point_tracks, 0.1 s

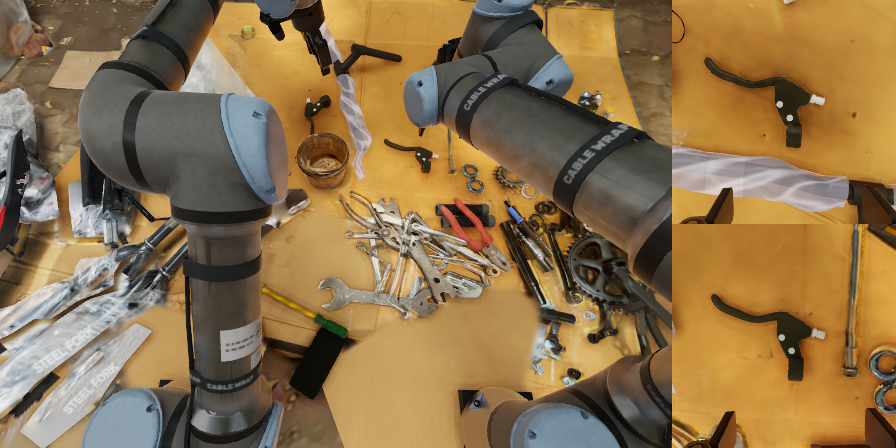R 235 -202 767, -3 39 92, 100 6 0, 87. L -42 -410 867, 17 39 90, -39 -82 43, 87. Camera 768, -2 -42 -91
0: (459.0, 95.0, 0.657)
1: (416.3, 132.9, 0.767)
2: (463.6, 135.8, 0.767)
10: (308.3, 19.5, 0.759)
11: (312.2, 50.9, 0.890)
12: (327.6, 76.8, 0.844)

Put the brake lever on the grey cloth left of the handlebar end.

0: (459.0, 95.0, 0.657)
1: (416.2, 133.0, 0.767)
2: (463.7, 135.9, 0.767)
10: (308.4, 20.3, 0.761)
11: (312.3, 51.6, 0.892)
12: (327.7, 77.5, 0.846)
